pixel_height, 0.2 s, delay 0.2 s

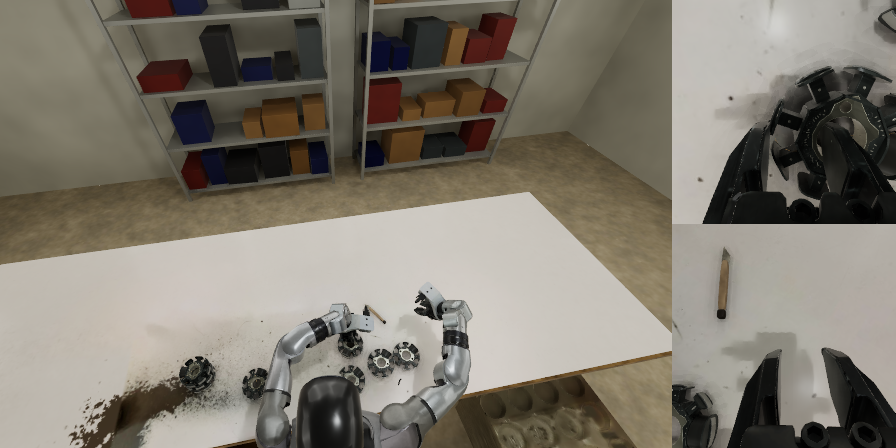R 262 906 478, -42 77 47, 76 1 65, 28. L 32 975 410, 24 97 -3, -11 -1 -99, 31. Camera 992, -2 72 70, 100 2 0

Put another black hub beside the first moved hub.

R419307086500500500499 L352336018499500501516
